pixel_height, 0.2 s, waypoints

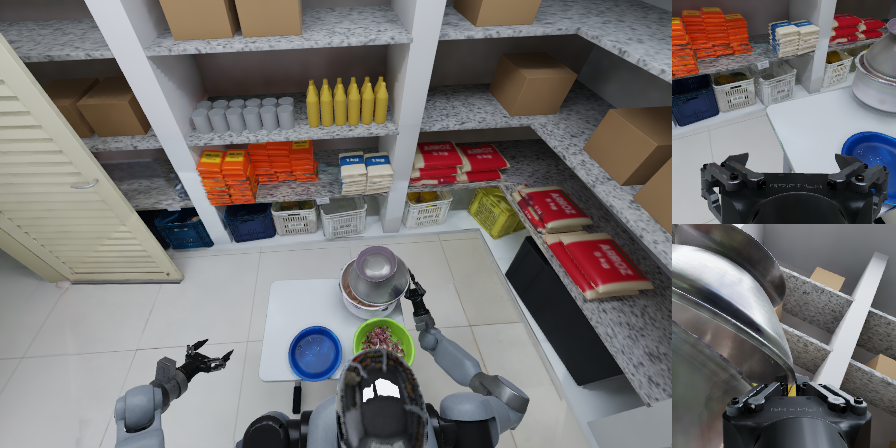R 280 1106 710, -26 -51 82, 88 -47 -2, 9. L -415 1017 370, 30 59 75, 93 -2 -36, 102. Camera 1283, -2 75 66, 100 3 0

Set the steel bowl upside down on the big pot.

R407271170500500500491
